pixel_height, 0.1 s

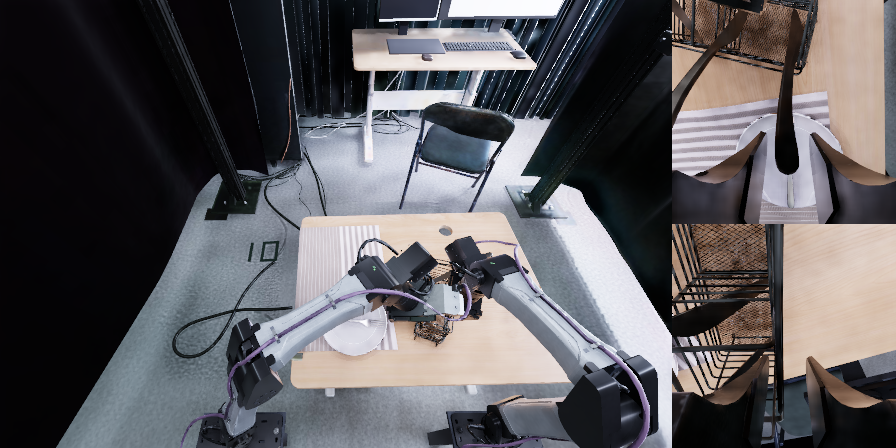R 304 758 293, 10 97 20, 93 -2 -36, 30. L 161 679 272, 56 83 5, -14 16 -98, 34. Camera 878, -2 78 62, 100 2 0

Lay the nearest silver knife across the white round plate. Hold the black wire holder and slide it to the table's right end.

R454310121503499502499 L409309191500498501500
